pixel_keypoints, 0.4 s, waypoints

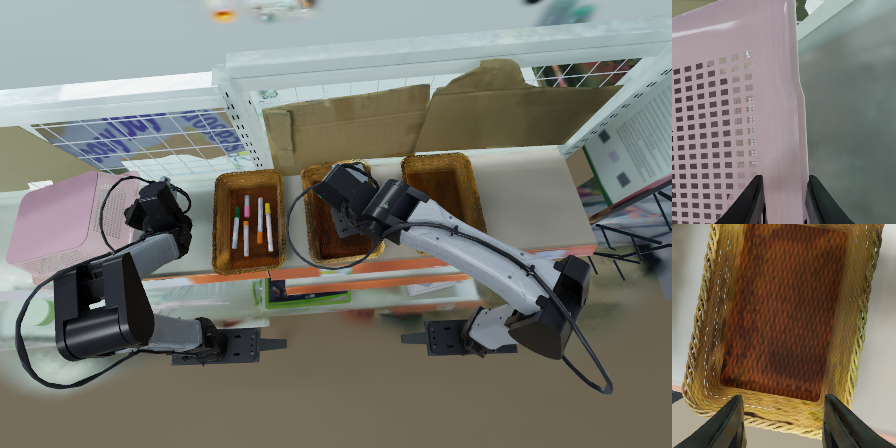R 35 -23 694, -13 -7 99, 95 -29 10, 40. L -512 -27 804, -86 -17 47, 41 32 86, 21. Camera 846, -3 -34 -94

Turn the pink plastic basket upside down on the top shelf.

R528487500502491499530477500 L351508594328503583317498594
